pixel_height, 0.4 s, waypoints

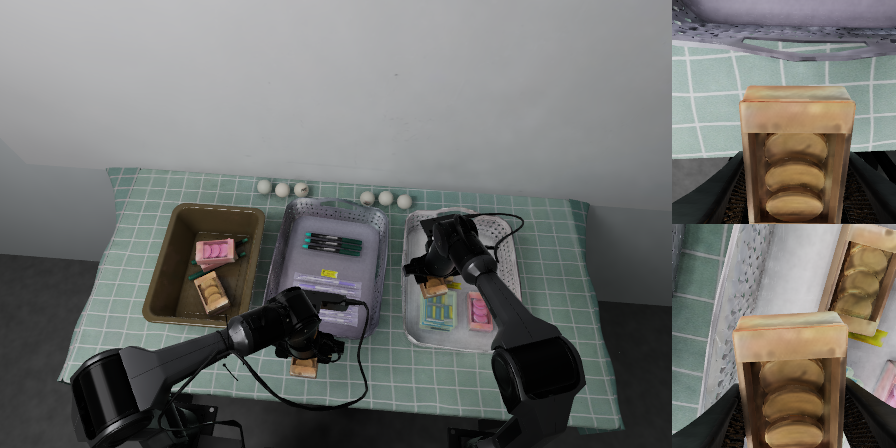R 223 866 356, 1 100 4, 98 -2 22, 50. L -44 845 185, 0 100 -1, 99 0 -13, 51. Camera 980, 1 87 49, 100 -2 0

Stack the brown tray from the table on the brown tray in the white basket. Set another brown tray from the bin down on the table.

R447257069498532501487 L336375050501500499488
